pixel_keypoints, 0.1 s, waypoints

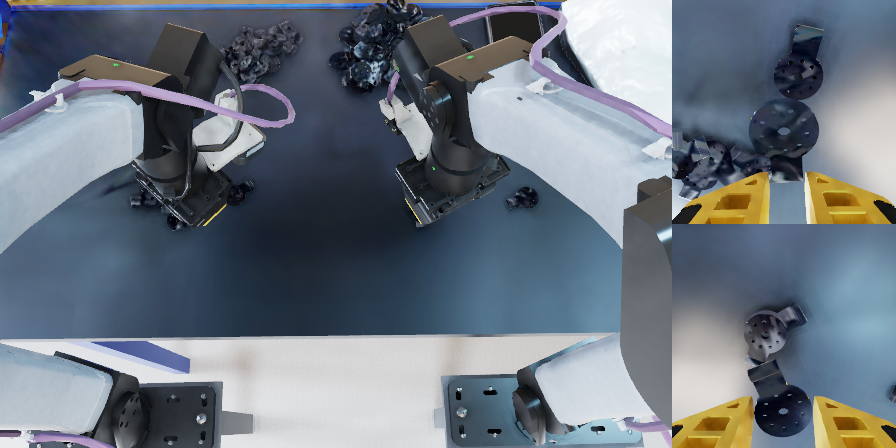R 123 -29 688, 3 33 94, 88 -46 13, 27. L -163 -28 700, 0 29 96, 73 65 -20, 13. Camera 701, -3 -32 -95

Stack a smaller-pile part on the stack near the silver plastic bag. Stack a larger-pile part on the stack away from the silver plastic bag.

R607391499577470500609449498 L345403497381476496363459494
